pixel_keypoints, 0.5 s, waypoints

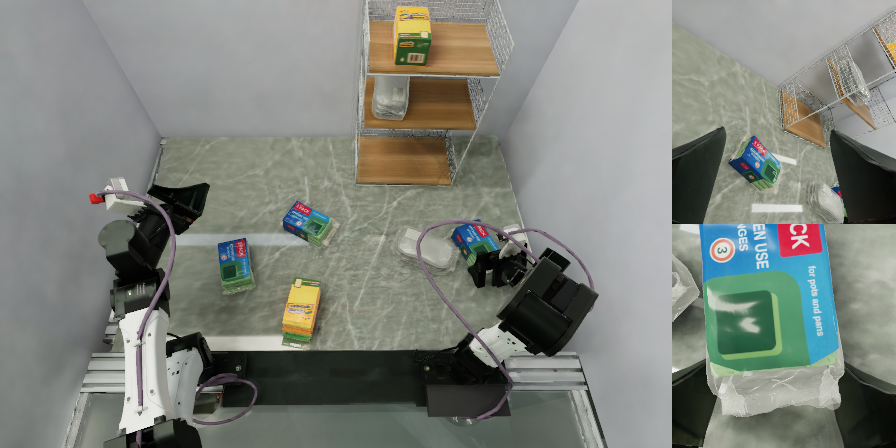R 407 110 1048, -26 -39 88, 96 -22 18, 83. L -302 -60 805, 14 -84 53, 68 -30 -67, 85. Camera 974, 1 -51 -86

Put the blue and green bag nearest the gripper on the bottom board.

R680598505632562490667544493 L335531500367443500346470500
